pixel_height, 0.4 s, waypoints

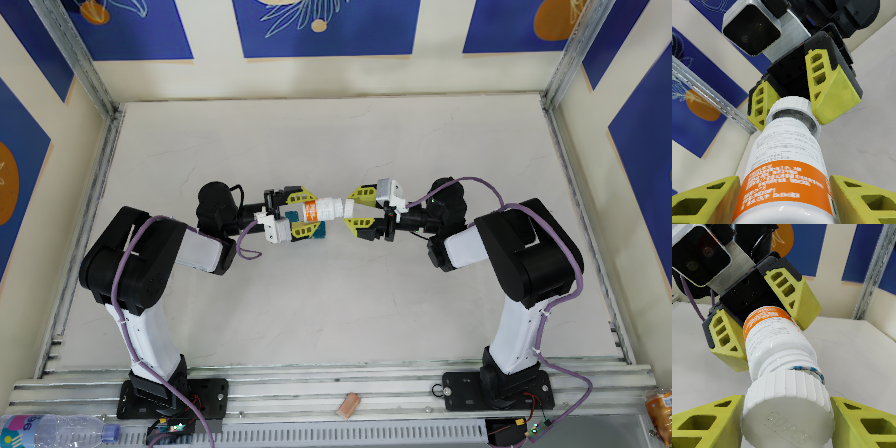R 16 795 494, -99 1 14, 13 -15 98, 40. L -54 791 491, 99 1 14, 10 70 -71, 42. Camera 956, -1 86 50, 100 2 0

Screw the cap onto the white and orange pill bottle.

R345206161499494499460 L314211165500499500458
